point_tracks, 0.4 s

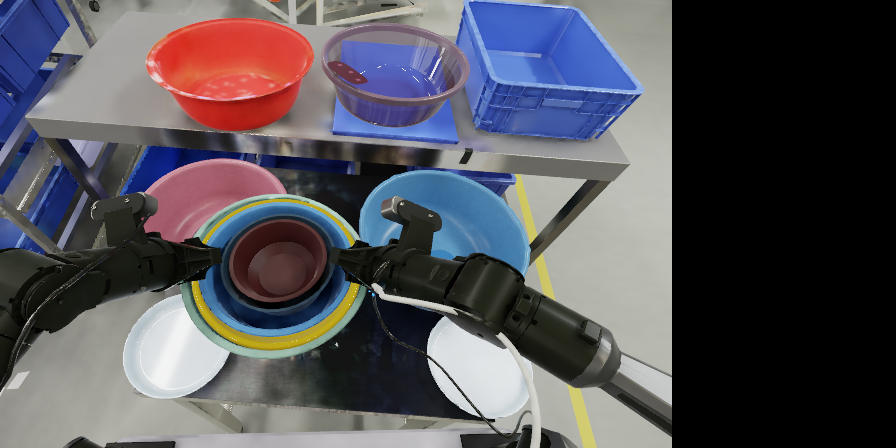R 33 57 518, -48 -5 88, -84 -28 -47, 37. L -205 50 508, 24 -2 97, -96 15 24, 43. Camera 701, 4 -60 -80
0: (412.3, 277.4, 0.413)
1: (373.3, 266.6, 0.531)
2: (342.1, 257.7, 0.504)
10: (127.3, 271.0, 0.391)
11: (176.5, 261.0, 0.515)
12: (213.8, 255.4, 0.500)

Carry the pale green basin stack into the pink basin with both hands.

0: (362.1, 226.3, 0.440)
1: (326.6, 223.6, 0.551)
2: (315.7, 219.6, 0.542)
10: (97.9, 213.1, 0.428)
11: (163.2, 217.3, 0.546)
12: (173.9, 215.1, 0.541)
